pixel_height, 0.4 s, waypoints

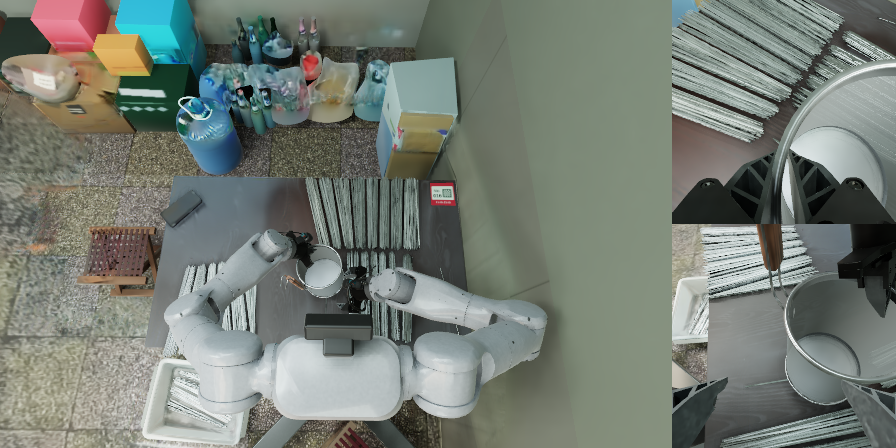R 28 1275 260, -59 79 14, 21 -1 98, 82. L -68 1360 420, 50 83 26, 55 -8 -83, 7. Camera 1540, 1 93 36, 100 -1 0

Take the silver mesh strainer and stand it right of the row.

R341291265500500500500 L340254191501532494493
